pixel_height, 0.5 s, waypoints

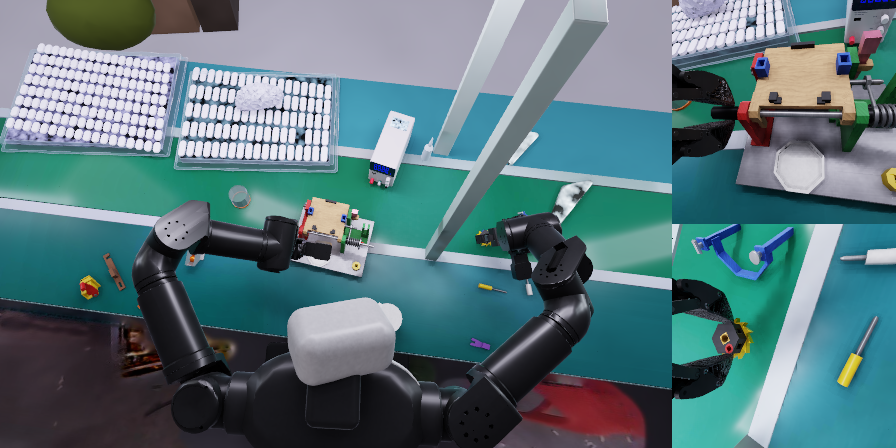R 483 1331 429, -4 97 26, -98 2 -19, 40. L -136 1283 440, 3 86 50, -19 50 -85, 18. Camera 1389, 0 94 34, 100 0 0

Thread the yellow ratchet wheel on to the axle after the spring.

R475272063481513514460 L293229106500500500482
